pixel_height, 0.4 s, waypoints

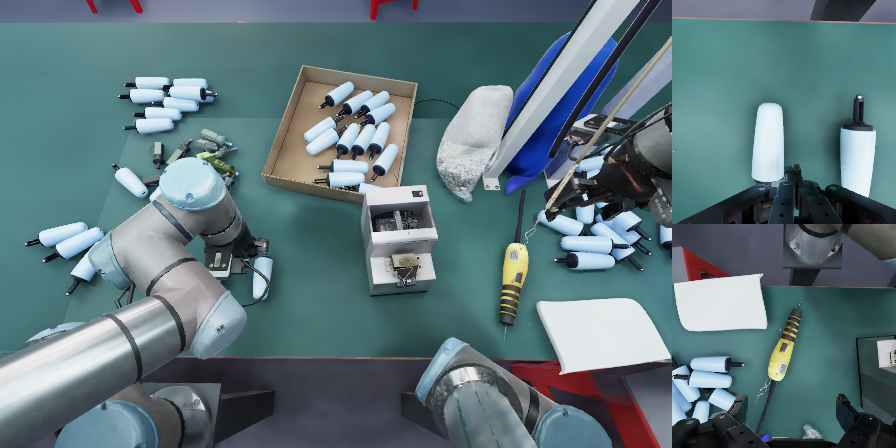R 392 496 250, -1 100 0, -100 -1 1, 88. L -202 690 244, 0 100 0, -100 0 0, 2. Camera 757, -1 90 43, 100 1 0

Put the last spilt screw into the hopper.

R574215261500500500499 L304234151500497500498
